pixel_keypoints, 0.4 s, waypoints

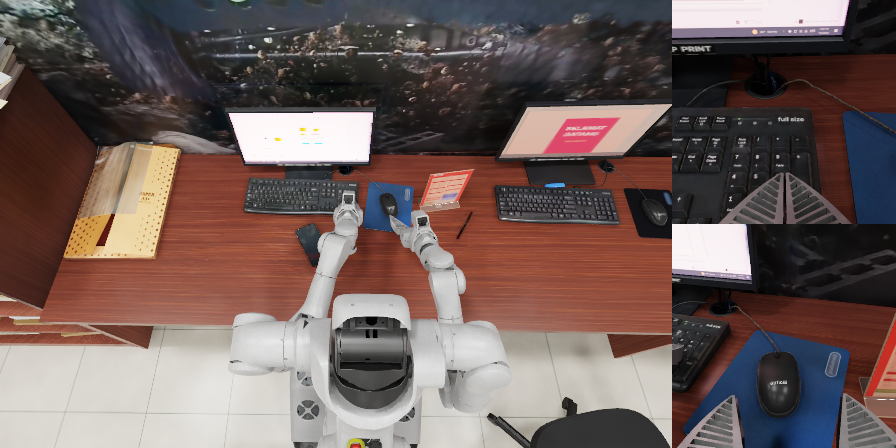R 239 -26 1356, -15 -44 89, 98 -19 7, 78. L 53 -84 1468, 7 -38 92, 100 5 -6, 0. Camera 1302, -2 -47 -88

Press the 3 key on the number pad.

R578512500553493500581485500 L511486505515468505510468505
